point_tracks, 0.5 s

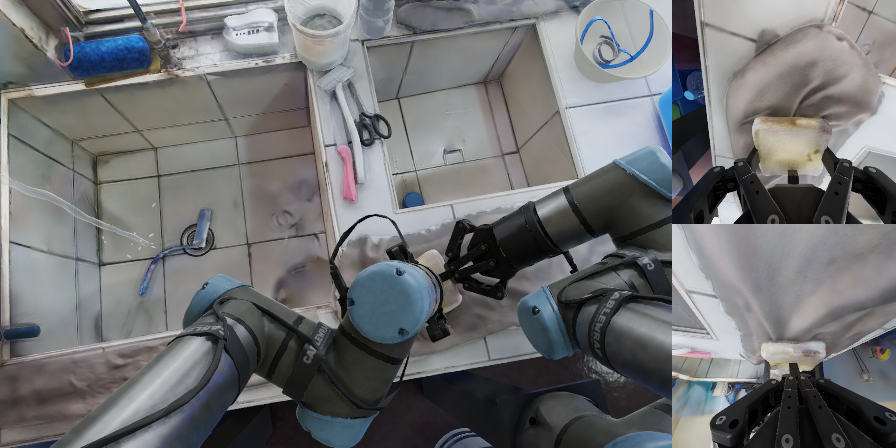R 160 84 693, -68 47 56, 43 88 -20, 1. L 140 102 718, 28 10 96, -43 -88 21, 86. Camera 1048, 0 -23 -97
0: (511.0, 243.9, 0.625)
1: (437.2, 272.6, 0.695)
2: (443.7, 284.7, 0.691)
10: (415.7, 292.0, 0.603)
11: (408.4, 258.4, 0.729)
12: (440.2, 319.3, 0.707)

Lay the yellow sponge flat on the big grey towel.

0: (509.4, 244.9, 0.629)
1: (436.1, 273.6, 0.698)
2: (442.4, 285.4, 0.694)
10: (415.3, 292.2, 0.604)
11: (407.8, 258.3, 0.731)
12: (439.9, 319.8, 0.708)
